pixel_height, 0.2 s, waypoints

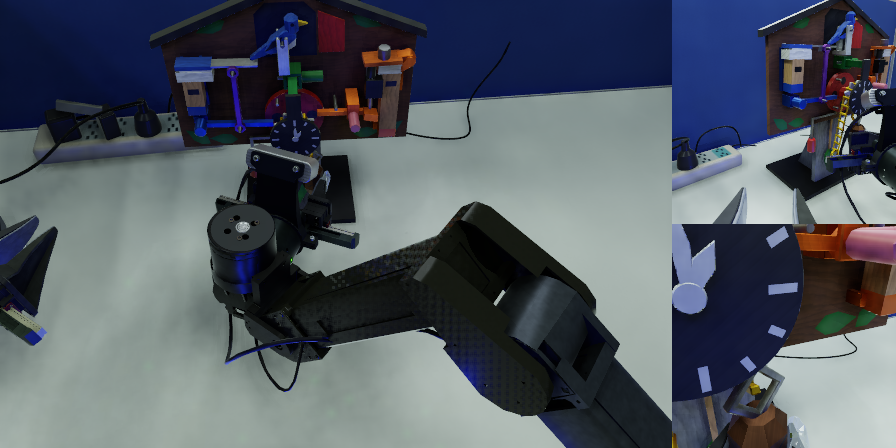R -30 504 538, 35 2 93, 94 0 -35, 24. L -283 430 385, 53 -14 84, 85 0 -53, 22. Camera 618, 0 73 68, 100 0 0

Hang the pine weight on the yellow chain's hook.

R310183105500500500476 L038233188500500500499
